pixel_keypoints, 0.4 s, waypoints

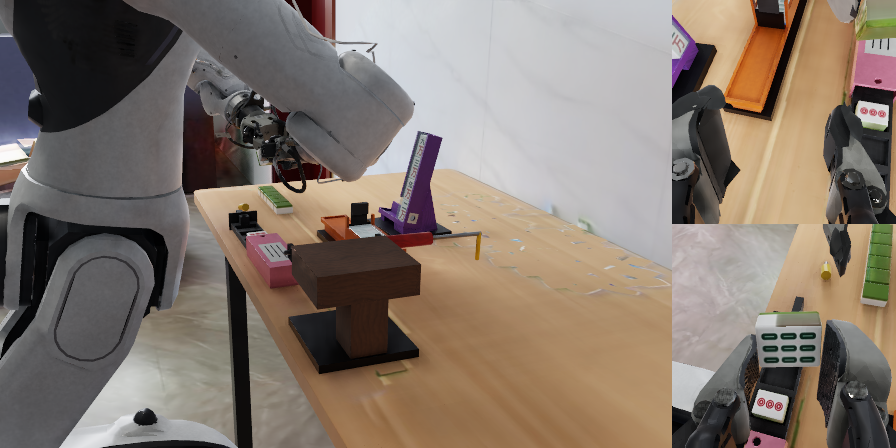R -117 -126 1253, -54 4 84, 83 -13 54, 35. L -105 -149 1361, 55 54 -64, -83 24 -51, 53. Camera 442, 0 -95 -31

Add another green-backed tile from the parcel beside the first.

R479390503439385507448384492 L410356483422384472457375478
